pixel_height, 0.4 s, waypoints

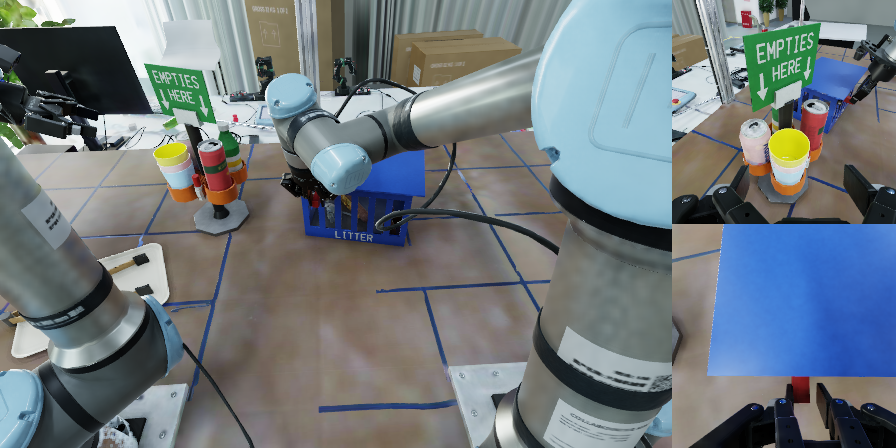R -52 489 601, 6 94 33, 98 -1 -18, 26. L -499 314 650, 78 51 37, 44 -2 -90, 84. Camera 651, -1 68 73, 100 2 0

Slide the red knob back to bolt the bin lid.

R319201163500500500502 L099124337500500500501
